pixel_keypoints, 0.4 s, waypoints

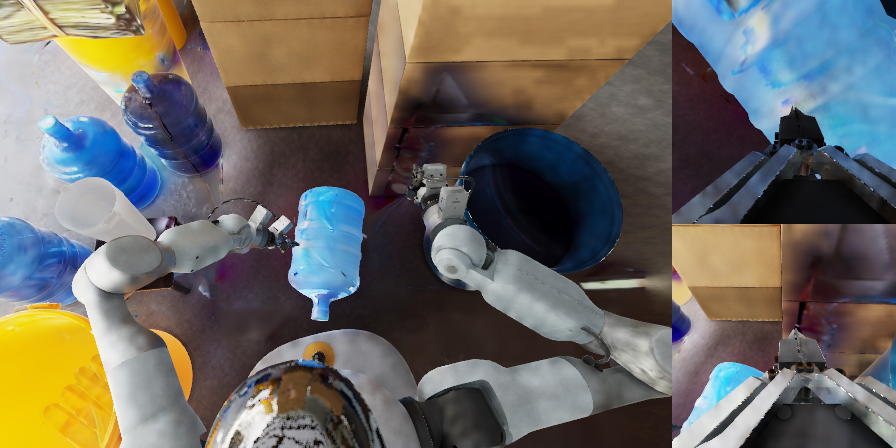R 200 -147 826, -10 -67 74, 99 -9 5, 0. L -134 73 1156, 51 18 84, 68 50 -53, 0. Camera 1352, 2 -34 -94

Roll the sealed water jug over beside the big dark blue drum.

R593456500574414500582413500 L443524499467534499464529499
